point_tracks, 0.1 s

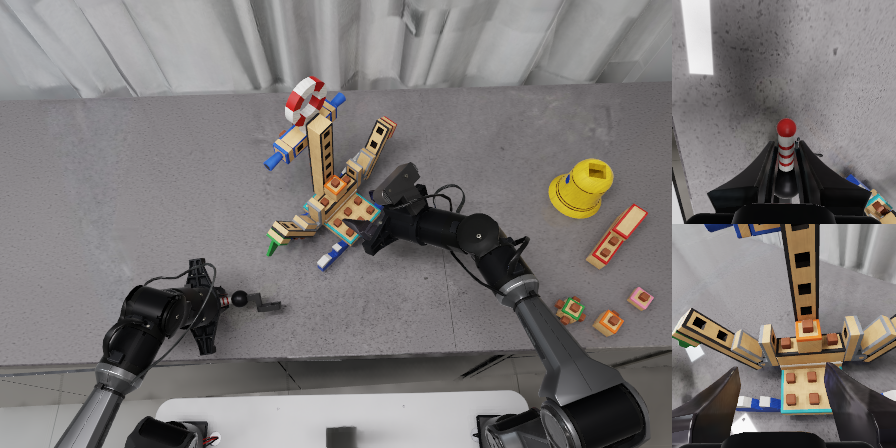R 46 -24 816, -70 -22 68, 63 -64 44, 69. L -207 141 852, 14 9 99, -15 -98 11, 13. Camera 888, -2 -42 -91
0: (419.3, 225.9, 0.735)
1: (346.9, 226.7, 0.796)
2: (377.7, 194.8, 0.835)
10: (192.6, 307.5, 0.733)
11: (220.9, 292.7, 0.853)
12: (223.1, 310.7, 0.850)

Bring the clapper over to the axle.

0: (423.8, 242.7, 0.737)
1: (348.7, 246.2, 0.789)
2: (377.7, 215.7, 0.839)
10: (208.4, 300.2, 0.724)
11: (238.6, 283.2, 0.842)
12: (239.0, 294.4, 0.842)
